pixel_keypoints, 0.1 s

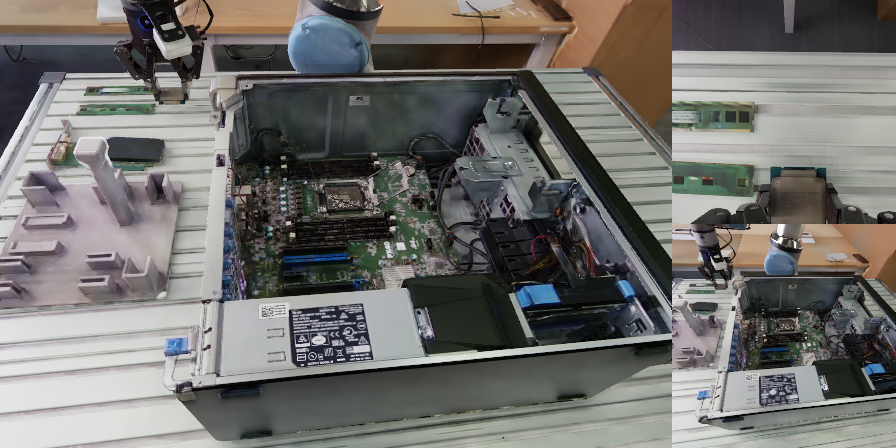R -294 -236 751, -7 63 77, 99 -6 13, 45. Camera 493, 7 -63 -78

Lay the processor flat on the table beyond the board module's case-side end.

R331212517340308518354309511
